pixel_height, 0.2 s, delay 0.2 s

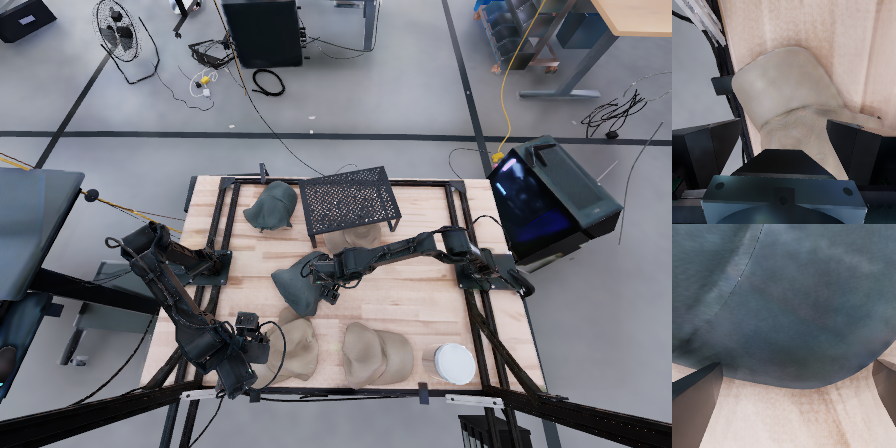R -5 896 224, -23 96 13, 44 -1 90, 80. L -236 800 -8, 8 99 -11, 10 11 99, 80. Camera 927, 0 90 43, 100 0 0

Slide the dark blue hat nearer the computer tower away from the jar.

R321276032506500511500 L249354127
